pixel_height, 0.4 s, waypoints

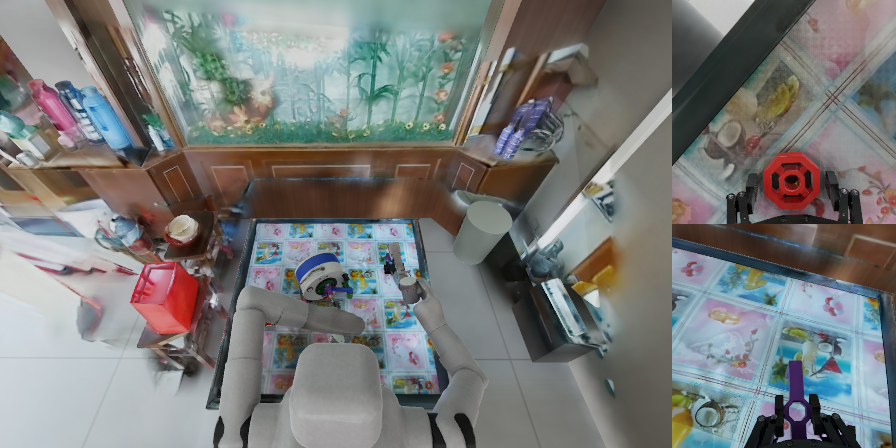R 250 1147 724, -9 57 82, 96 -15 22, 24. L -4 1221 327, -18 97 -17, -69 -1 72, 67. Camera 1237, 1 77 64, 100 -1 0

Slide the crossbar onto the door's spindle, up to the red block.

R386276089529467477476 L332364016500500500501
